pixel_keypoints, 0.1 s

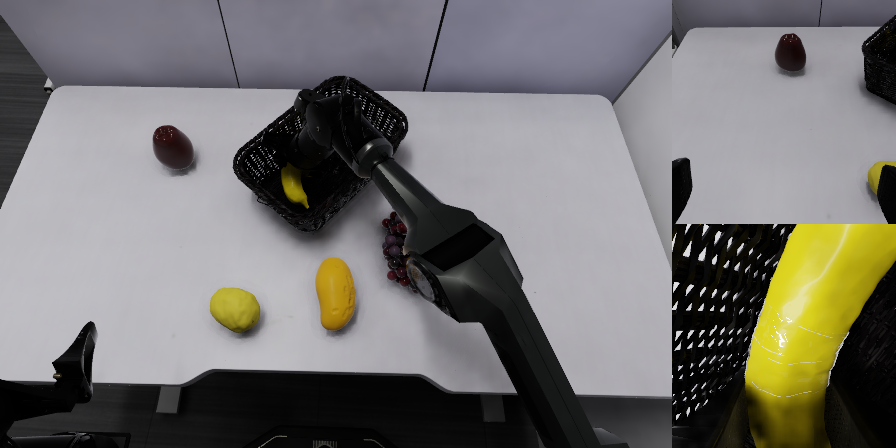R -77 -105 791, -34 17 92, 91 31 28, 35. L -315 117 457, -2 -55 84, 100 4 5, 100. Camera 693, 0 -47 -88

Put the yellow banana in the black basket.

R477379500453410506463416494 L130832500
